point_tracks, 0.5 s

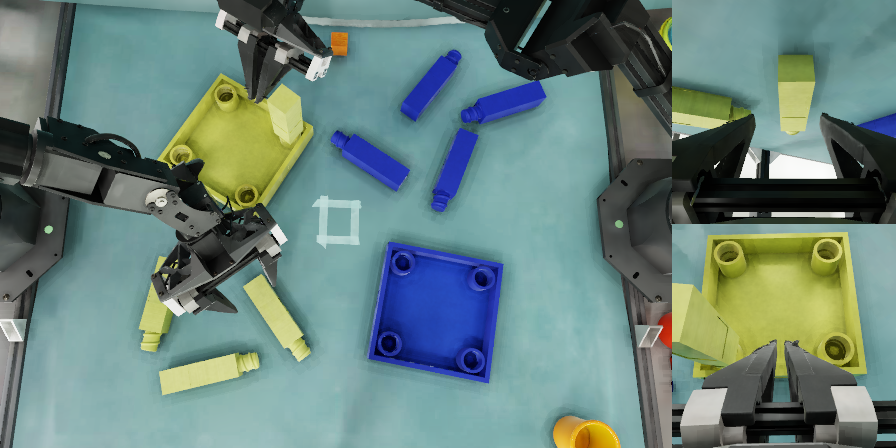R -110 -183 655, -39 75 53, -85 -52 11, 5. L -110 85 597, 28 58 76, 81 -57 13, 53. Camera 668, 1 -21 -98
0: (286.0, 7.7, 0.592)
1: (264.9, 97.6, 0.654)
2: (250.3, 89.0, 0.657)
10: (202.2, 238.4, 0.505)
11: (273.1, 274.2, 0.602)
12: (225.2, 307.9, 0.592)

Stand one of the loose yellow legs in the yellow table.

0: (286.1, 7.7, 0.592)
1: (264.9, 97.6, 0.654)
2: (250.3, 89.1, 0.657)
10: (214.9, 241.4, 0.532)
11: (280.7, 275.4, 0.629)
12: (235.6, 307.2, 0.619)
